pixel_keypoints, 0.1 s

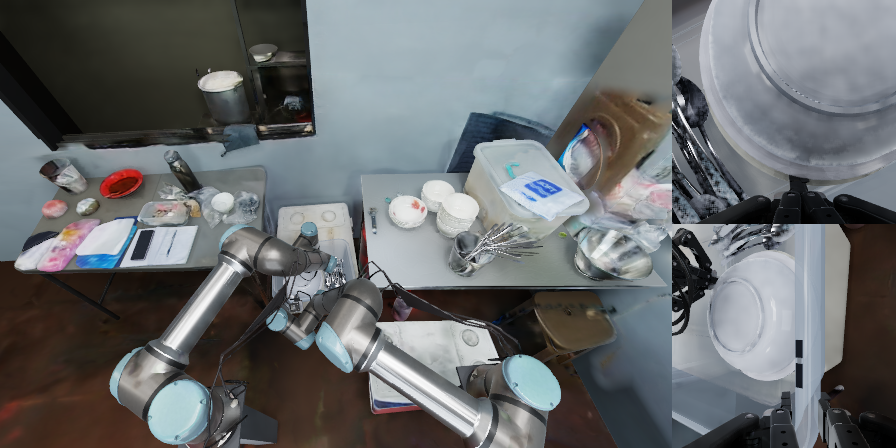R -235 356 1319, -8 5 100, 13 99 -4, 23. L -115 213 1541, 2 62 79, -95 -23 21, 0. Camera 971, -1 -62 -78

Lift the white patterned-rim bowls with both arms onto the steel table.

R447624500449612500450617500 L476542500473558501483561497
